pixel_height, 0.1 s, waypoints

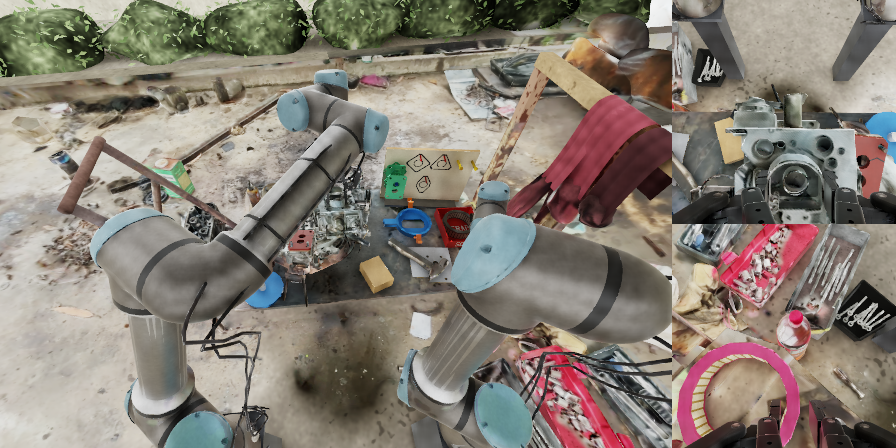R 472 851 506, 18 97 -18, -71 0 -70, 27. L -9 588 574, 2 96 -28, -100 -1 -10, 45. Camera 924, -1 77 63, 100 2 0

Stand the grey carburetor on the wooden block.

R481266073500500500499 L344203333504496500459
